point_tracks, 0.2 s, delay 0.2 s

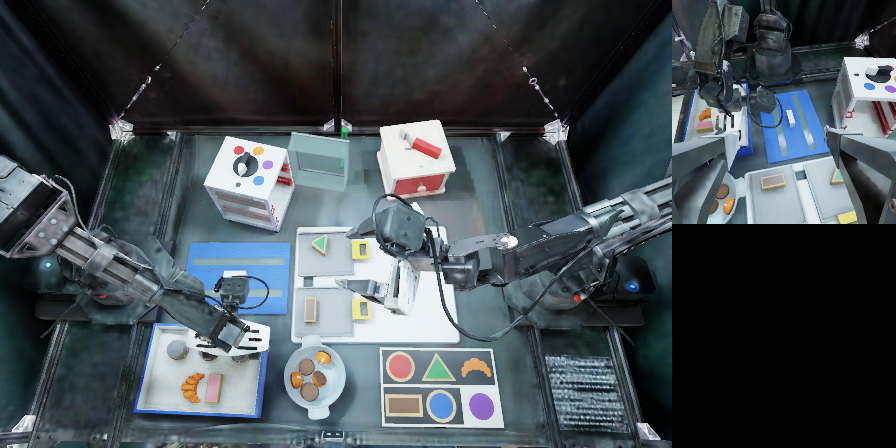R 17 50 583, -85 5 52, 20 -89 41, 61. L -201 261 810, 0 42 91, -100 -3 1, 51. Camera 878, -1 -42 -91
0: (425.5, 257.7, 0.521)
1: (341.8, 283.6, 0.567)
2: (352.1, 233.5, 0.600)
10: (223.8, 341.8, 0.701)
11: (221.5, 349.6, 0.810)
12: (255.8, 350.8, 0.809)

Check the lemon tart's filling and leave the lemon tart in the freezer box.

0: (425.5, 257.7, 0.521)
1: (341.8, 283.7, 0.567)
2: (352.2, 233.4, 0.600)
10: (222.7, 341.4, 0.698)
11: (227.7, 349.8, 0.807)
12: (249.3, 350.5, 0.806)
